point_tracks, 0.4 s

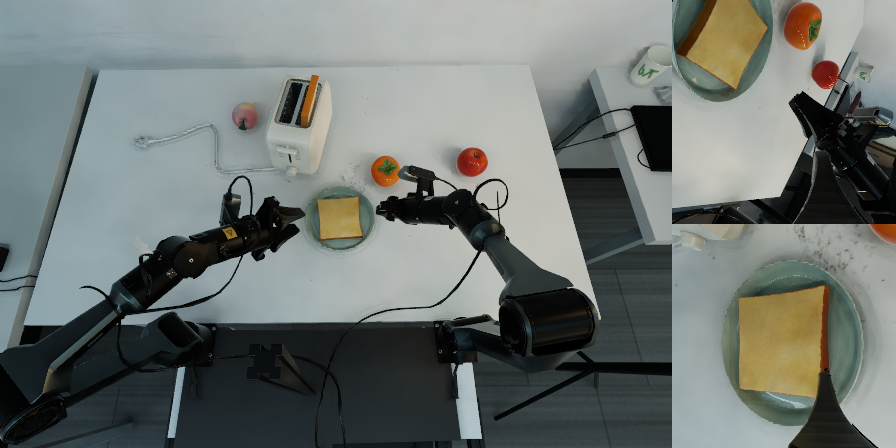R 124 -32 837, -51 -2 86, 85 12 51, 38. L -81 -6 688, 72 -25 65, 31 -72 -62, 36. Camera 875, -1 -36 -93
0: (424.5, 209.7, 0.734)
1: (378.2, 208.8, 0.823)
2: (397.2, 212.4, 0.852)
10: (239.9, 237.6, 0.610)
11: (298.1, 210.1, 0.671)
12: (291.4, 230.9, 0.705)

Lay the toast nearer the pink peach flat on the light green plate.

done
